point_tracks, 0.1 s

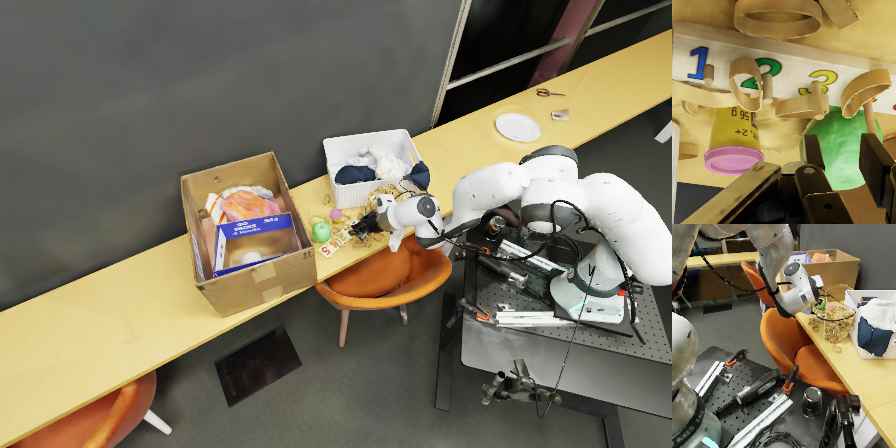R 65 24 1296, -61 22 76, -42 71 -56, 27. Camera 1151, 0 -59 -81
0: (375.4, 223.2, 1.205)
1: (355.6, 225.9, 1.309)
2: (350.7, 234.9, 1.283)

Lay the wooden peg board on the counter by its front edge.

0: (374.2, 223.0, 1.210)
1: (354.0, 225.4, 1.312)
2: (349.5, 234.5, 1.287)
